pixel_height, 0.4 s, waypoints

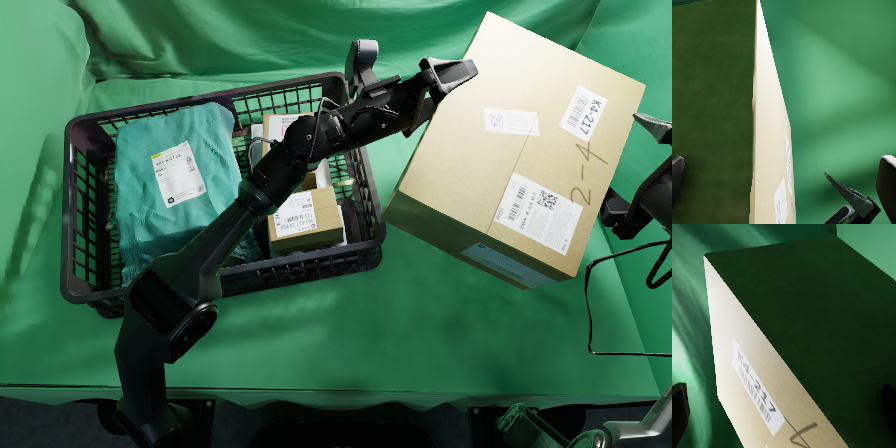R 378 529 327, -18 40 90, -16 89 -43, 100. L 145 496 418, 90 4 44, 17 -95 -25, 100. Camera 886, -2 92 40, 100 2 0

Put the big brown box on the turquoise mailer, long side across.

R539122419507465519500 L402105422491506498500
